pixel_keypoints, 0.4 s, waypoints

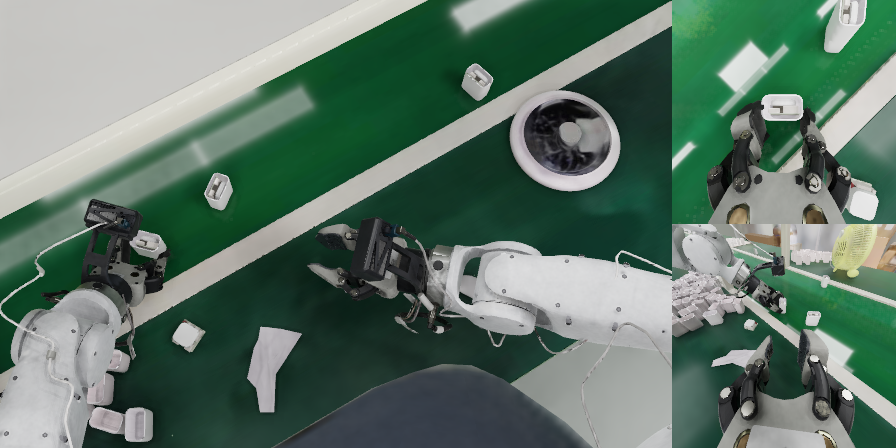R -23 38 920, -95 -16 25, 24 -92 31, 35. L -287 44 1060, 16 -43 89, 97 23 -6, 46. Camera 1035, 0 -32 -95

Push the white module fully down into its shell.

R571571500478574501488520499 L278605501329550502297538501
